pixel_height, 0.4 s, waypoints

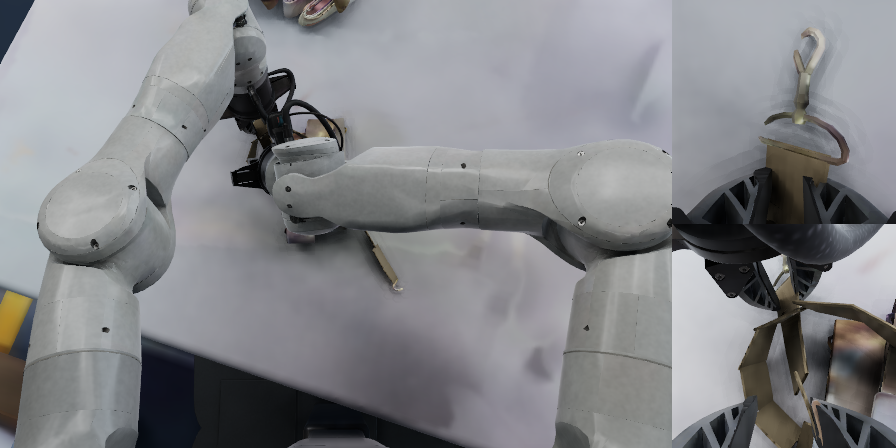R -98 796 290, -30 86 42, 95 20 25, 28. L -127 852 382, 4 100 -9, 90 0 43, 13. Camera 869, 0 97 24, 100 0 0

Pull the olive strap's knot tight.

R289177128497495494500 L260129018500500500487
